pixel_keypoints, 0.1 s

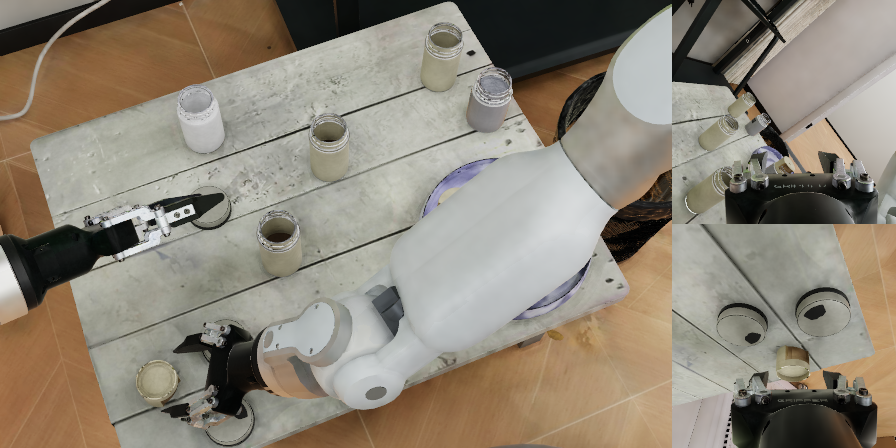R -182 177 930, -70 24 67, -11 89 -44, 66. L -130 -25 811, 82 -37 43, 47 2 -88, 62. Camera 1265, 0 -46 -89

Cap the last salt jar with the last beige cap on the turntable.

R399714513342677513325793511 L253531500384461497355462502
